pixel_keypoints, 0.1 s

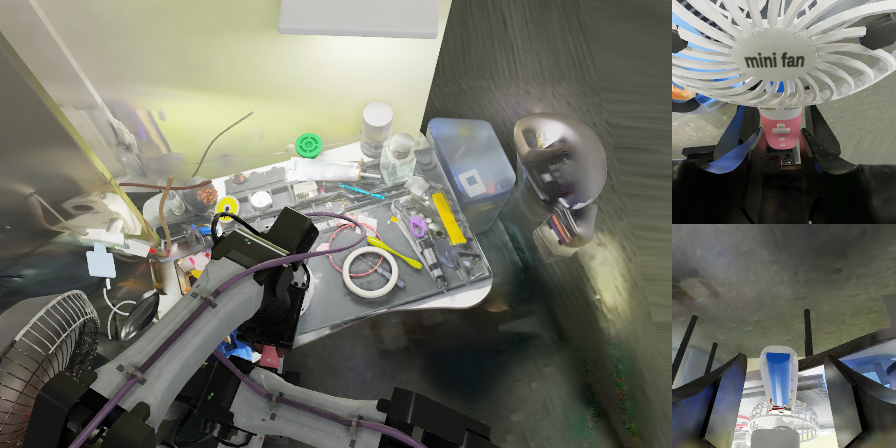R -110 253 806, 3 35 94, -99 -13 8, 63. L -98 187 759, 1 46 89, 98 18 -11, 27. Camera 846, -1 -43 -90

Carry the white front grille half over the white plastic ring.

R418721486460737486406725487 L431633487447672490434669486
